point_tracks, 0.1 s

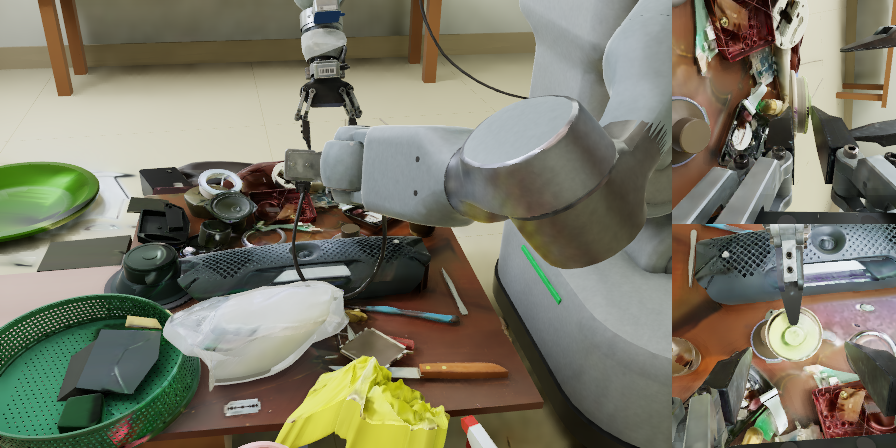R -9 -128 1140, 7 99 -10, -99 6 -10, 69. L -4 -86 1116, -11 -4 99, 5 -100 -4, 14. Camera 613, 0 -87 -49
0: (326.1, 82.4, 1.152)
1: (356.3, 148.8, 1.144)
2: (304.8, 151.1, 1.135)
10: (341.9, 170.3, 0.997)
11: (334.0, 162.8, 1.115)
12: (333.1, 183.0, 1.117)

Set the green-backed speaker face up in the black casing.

0: (327.2, 82.7, 1.154)
1: (357.7, 148.9, 1.146)
2: (306.0, 151.4, 1.137)
10: (342.4, 170.6, 0.998)
11: (336.7, 168.0, 1.117)
12: (331.9, 178.8, 1.117)
